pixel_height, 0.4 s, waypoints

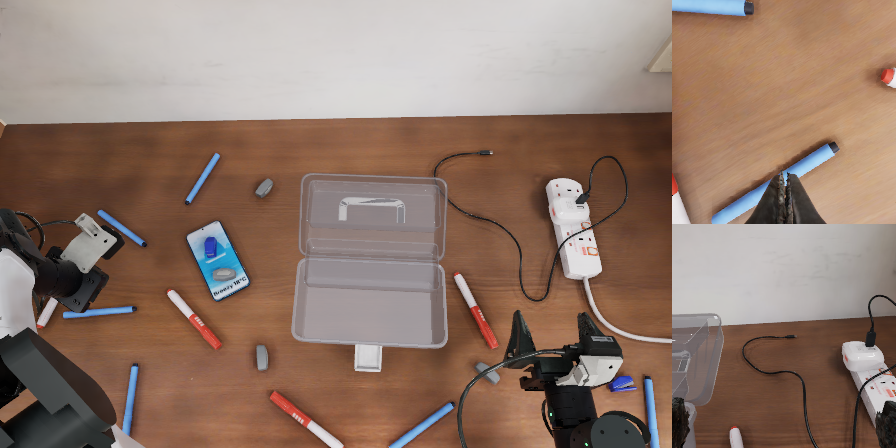R 296 687 188, 1 6 100, 100 6 -1, 91. L -421 784 284, 10 95 28, 85 7 -52, 0. Camera 878, -2 89 45, 100 2 0

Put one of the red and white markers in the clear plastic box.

R552320191 L065273101489483500526
